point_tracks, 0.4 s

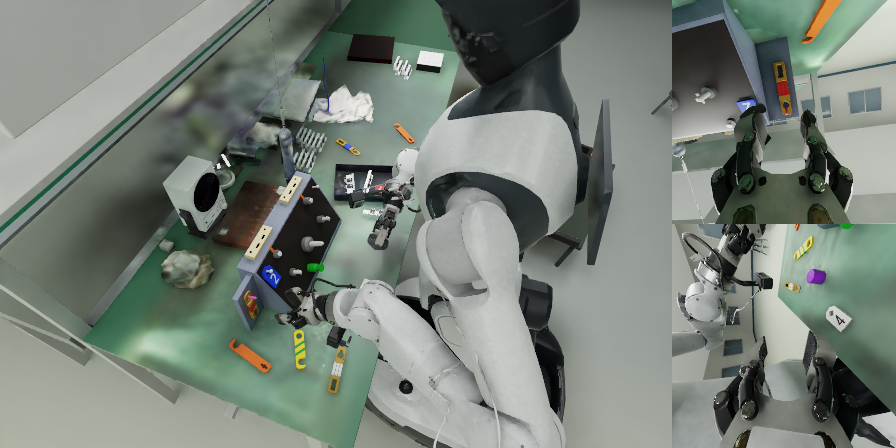R 113 58 1018, -39 89 -22, -5 22 97, 52. L -122 204 894, -79 14 59, -39 62 -68, 45. Camera 995, 0 -62 -79
0: (392.7, 206.4, 1.045)
1: (379.3, 242.8, 0.983)
2: (375.1, 247.2, 1.054)
10: (324.1, 308.5, 0.823)
11: (278.7, 319.8, 0.872)
12: (291.8, 298.7, 0.916)

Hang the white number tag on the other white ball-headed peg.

0: (391.8, 208.9, 1.042)
1: (380.0, 247.9, 0.987)
2: (373.2, 249.0, 1.059)
10: (319.4, 326.2, 0.809)
11: (274.2, 339.4, 0.857)
12: (288.7, 319.0, 0.905)
